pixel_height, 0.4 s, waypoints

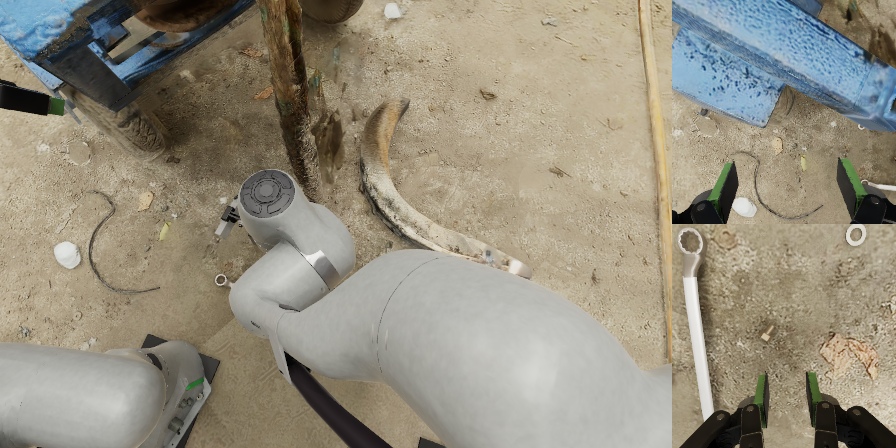R -102 756 190, -6 100 2, 36 0 93, 37. L -438 447 345, 15 88 46, 95 -1 -31, 88. Camera 838, 0 95 32, 100 0 0

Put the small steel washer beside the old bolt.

R255215035498463488500
